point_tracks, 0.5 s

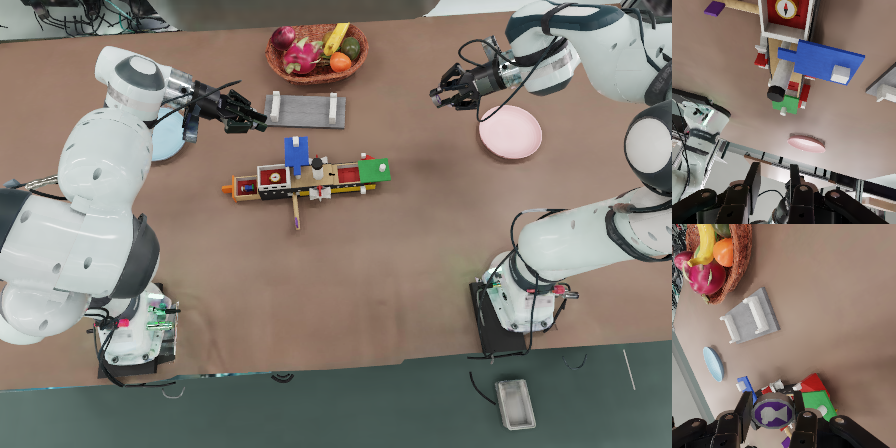R 274 -337 1062, -74 16 65, 60 58 54, 35. L -185 -254 981, 85 22 48, -13 -80 59, 24. Camera 1121, -1 -34 -94
0: (481.6, 81.3, 0.984)
1: (433.1, 91.2, 1.047)
2: (442.4, 106.6, 1.077)
10: (213.6, 104.1, 0.923)
11: (261.5, 116.1, 0.994)
12: (261.8, 127.7, 0.968)

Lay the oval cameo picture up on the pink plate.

0: (499.8, 84.1, 0.995)
1: (457.9, 102.2, 1.085)
2: (462.1, 107.4, 1.093)
10: (210.8, 109.9, 0.925)
11: (253.0, 126.6, 1.016)
12: (253.8, 138.7, 0.992)
